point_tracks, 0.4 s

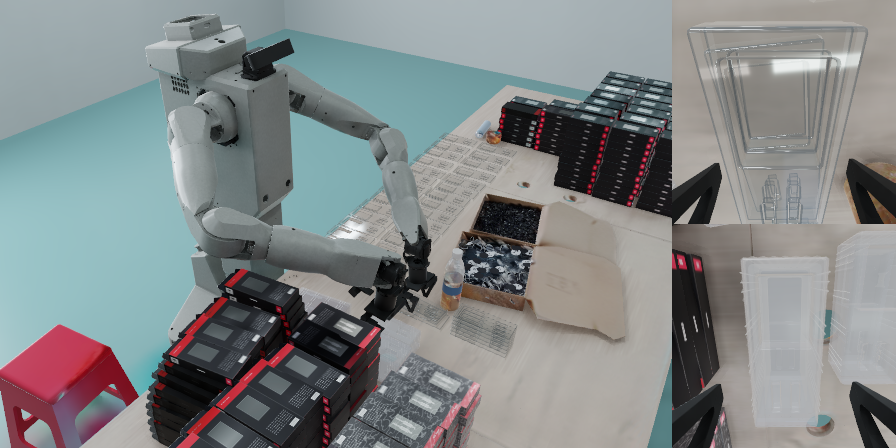R 122 283 1632, -9 78 62, 58 -46 67, 89. L 264 249 1896, 8 86 51, 63 -44 64, 89. Camera 1326, 0 -83 -56
0: (386.4, 295.6, 1.558)
1: (369.2, 337.9, 1.596)
2: (390.3, 315.3, 1.669)
10: (417.7, 271.0, 1.835)
11: (427.2, 292.8, 1.931)
12: (408.8, 310.6, 1.861)

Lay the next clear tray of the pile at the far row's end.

0: (386.4, 295.6, 1.558)
1: (369.2, 338.1, 1.595)
2: (390.5, 315.2, 1.669)
10: (417.7, 271.0, 1.835)
11: (425.7, 294.3, 1.925)
12: (410.4, 309.0, 1.867)
